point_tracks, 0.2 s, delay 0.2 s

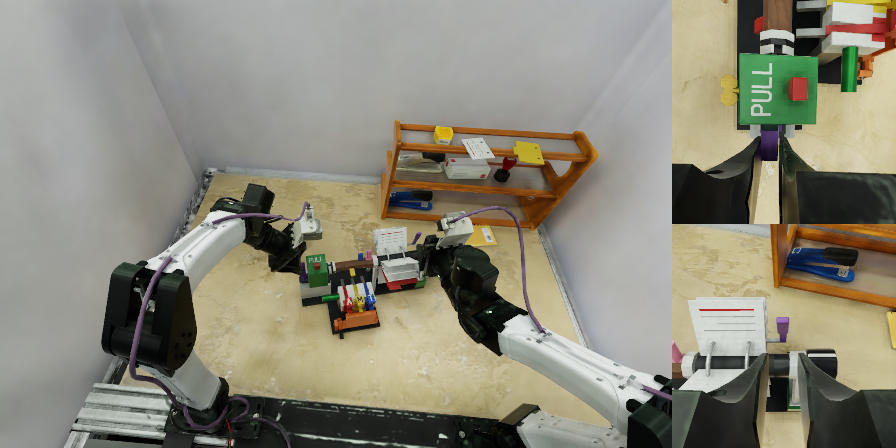R 210 50 760, -17 -62 76, 99 -13 12, 23. L -89 104 797, 70 41 59, 17 71 -69, 12. Camera 819, 2 -62 -79
0: (447.8, 284.7, 0.669)
1: (416.8, 246.6, 0.758)
2: (434.4, 244.1, 0.763)
10: (259.1, 248.7, 0.727)
11: (300.5, 271.6, 0.787)
12: (299.3, 261.3, 0.808)

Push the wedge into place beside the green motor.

0: (447.8, 284.7, 0.669)
1: (416.7, 246.6, 0.758)
2: (434.5, 244.1, 0.763)
10: (259.2, 248.7, 0.734)
11: (300.8, 269.5, 0.795)
12: (300.1, 263.1, 0.809)
